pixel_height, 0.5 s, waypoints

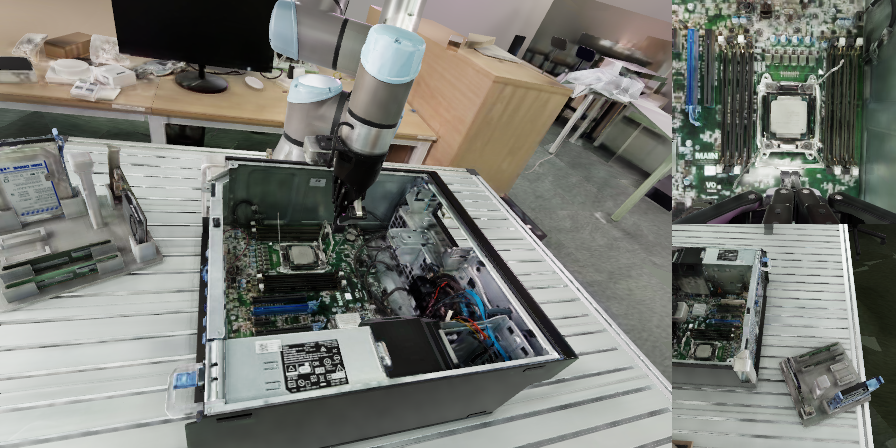R 100 400 473, 0 100 0, -25 0 97, 0. Camera 506, 15 63 76, 97 -23 0

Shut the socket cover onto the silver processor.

R319229100
